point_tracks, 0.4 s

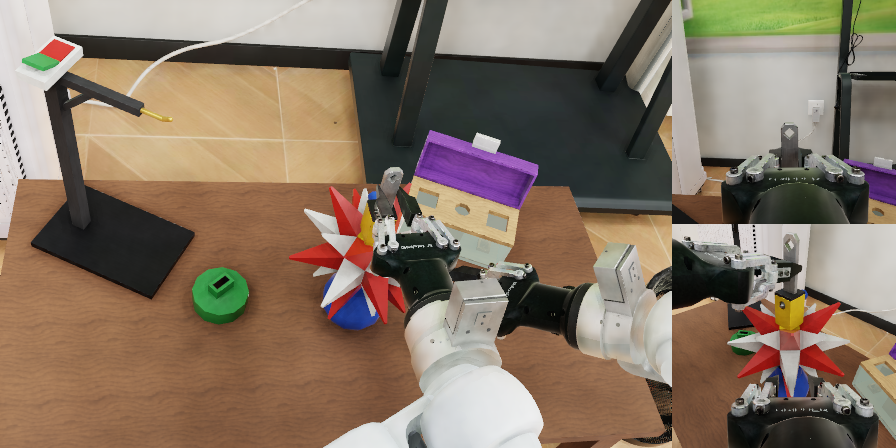R 120 71 859, -74 -14 65, 59 -60 55, 34. L 59 -37 799, -21 -69 69, 97 -6 24, 20. Camera 1130, 16 -60 -79
0: (528.7, 303.9, 0.781)
1: (424.7, 297.9, 0.844)
2: (447.9, 268.8, 0.874)
10: (420.6, 270.0, 0.716)
11: (406.0, 190.2, 0.804)
12: (371.8, 191.9, 0.794)

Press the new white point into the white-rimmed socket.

0: (549.6, 318.5, 0.773)
1: (442.9, 311.6, 0.836)
2: (465.4, 281.9, 0.866)
10: (421.3, 273.1, 0.717)
11: (398.6, 194.8, 0.804)
12: (381.6, 195.5, 0.800)
